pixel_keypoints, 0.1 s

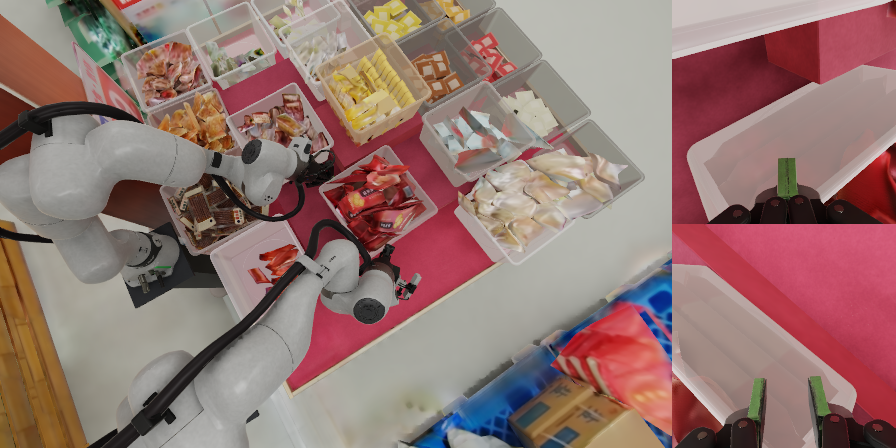R 163 99 957, 26 -28 92, -34 87 36, 33. L -13 -157 1004, 59 8 80, 72 -49 -49, 0. Camera 1072, -2 -21 -98

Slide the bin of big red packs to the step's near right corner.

R533560502540529505534545501 L471436489496447490492451490
